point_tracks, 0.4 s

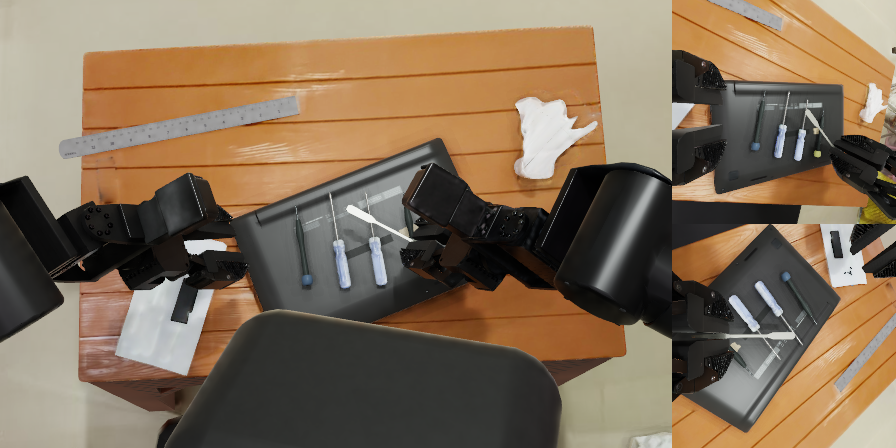R 100 21 1036, -42 -2 91, 47 -86 20, 7. L -124 25 1014, 53 2 85, 34 91 -23, 23. Camera 1106, 0 -23 -97
0: (474.4, 245.5, 0.927)
1: (413.3, 251.1, 1.034)
2: (423.5, 231.8, 1.039)
10: (158.9, 245.5, 0.912)
11: (236.3, 261.9, 1.009)
12: (225.0, 228.8, 1.019)

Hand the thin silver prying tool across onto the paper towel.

0: (418.9, 209.6, 0.931)
1: (363.1, 236.2, 1.033)
2: (363.9, 220.0, 1.037)
10: (162.4, 229.9, 0.910)
11: (241.2, 252.1, 1.004)
12: (234.0, 218.0, 1.013)
